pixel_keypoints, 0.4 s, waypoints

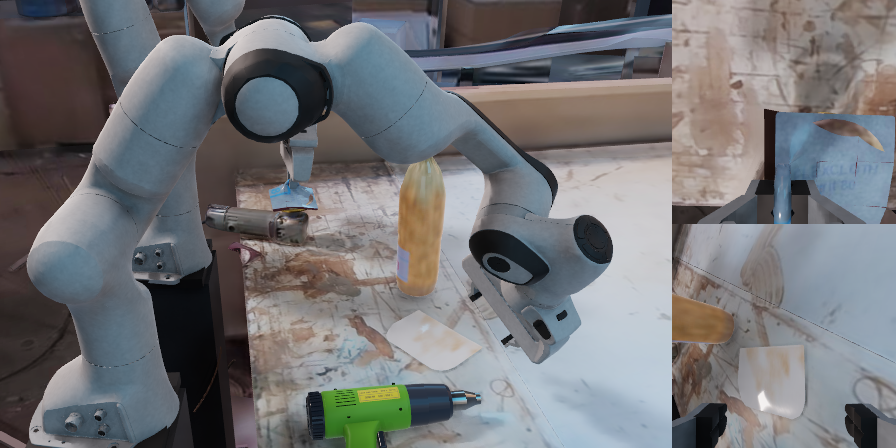R 259 155 1096, -28 48 83, 54 79 -28, 77. L -102 -98 1533, -11 90 41, 22 43 -88, 9. Camera 781, 0 -88 -48

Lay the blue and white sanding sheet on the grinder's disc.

R692596500636601501674677499 L460364504458443500454431511
